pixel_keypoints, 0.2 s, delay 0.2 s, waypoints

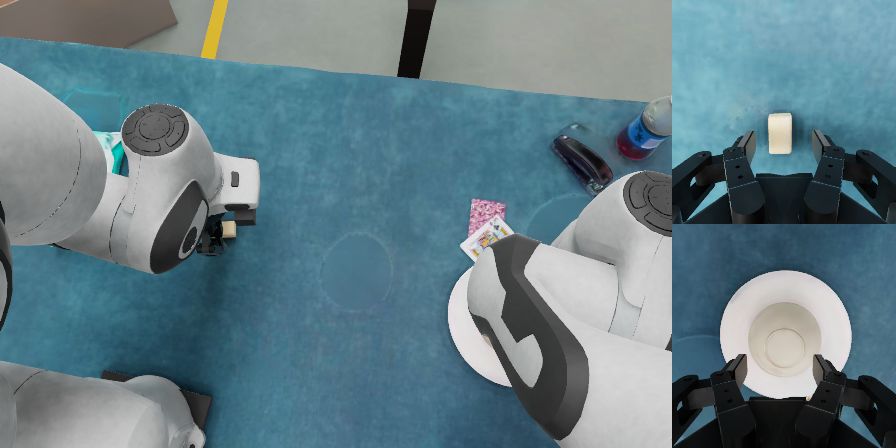R 283 110 774, 2 39 92, -100 4 0, 62. L -187 3 897, 0 31 95, 4 95 -31, 54. Camera 891, 0 -32 -95

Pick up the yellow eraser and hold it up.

R739579476735617481675620480 L370463522384538517387470520
